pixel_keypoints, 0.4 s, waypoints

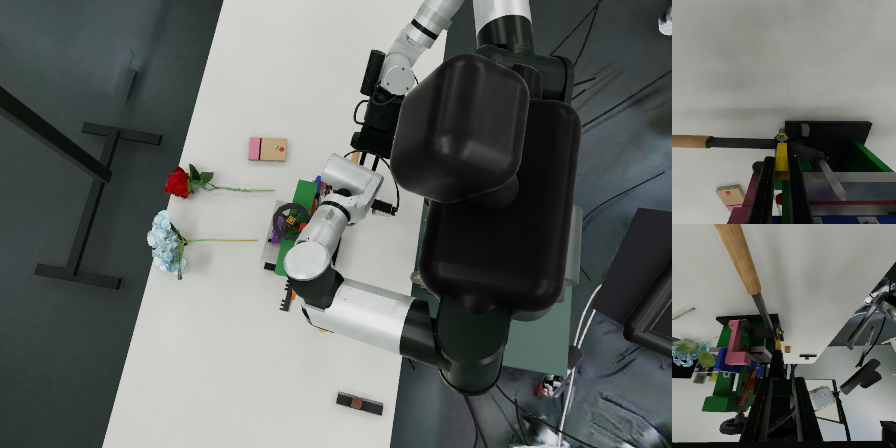R 81 -149 1123, -23 80 56, 95 30 -4, 21. L 32 -42 1159, -1 22 98, -23 95 -22, 12. Camera 1250, 0 -22 -97

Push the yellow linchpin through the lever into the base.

R545348500524409500539416500 L514458505512483506514472504
